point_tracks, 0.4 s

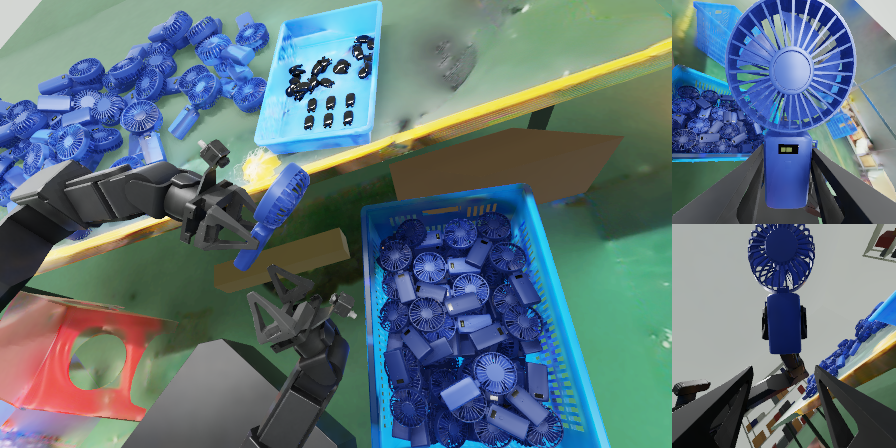R -111 95 544, -59 -77 -23, 23 -43 87, 71. L -113 14 506, 91 42 -4, -24 44 -87, 47. Camera 561, -28 -42 -86
0: (311.6, 337.9, 0.572)
1: (252.5, 302.7, 0.505)
2: (276.4, 268.6, 0.584)
10: (185.5, 199.6, 0.511)
11: (248.0, 245.2, 0.477)
12: (268.1, 223.9, 0.535)

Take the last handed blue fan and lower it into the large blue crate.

0: (313.5, 338.5, 0.572)
1: (255.2, 302.9, 0.504)
2: (279.3, 268.6, 0.584)
10: (186.2, 201.1, 0.512)
11: (255.4, 239.3, 0.497)
12: (262.5, 231.7, 0.518)
